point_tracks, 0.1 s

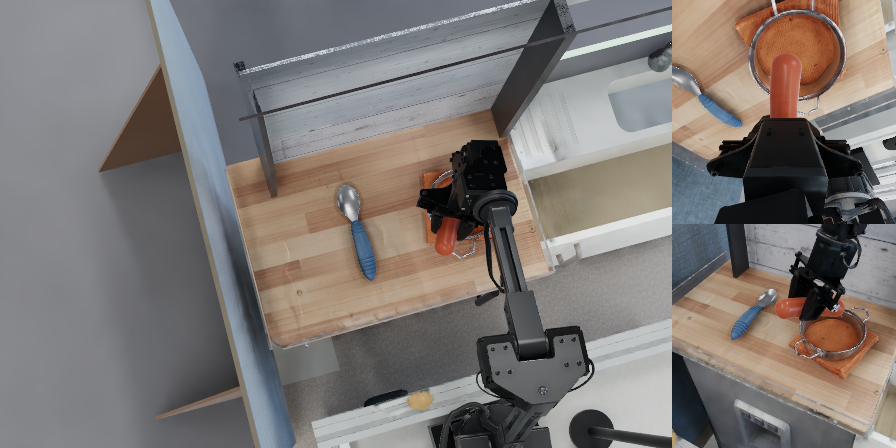R 146 3 1232, -12 52 85, 96 29 -4, 26. Camera 1300, 0 -17 -99
0: (472.1, 173.7, 1.130)
1: (432.4, 220.9, 1.233)
2: (466.4, 231.2, 1.231)

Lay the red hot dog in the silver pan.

0: (481.9, 171.9, 1.140)
1: (446.3, 222.1, 1.241)
2: (470.3, 229.3, 1.240)
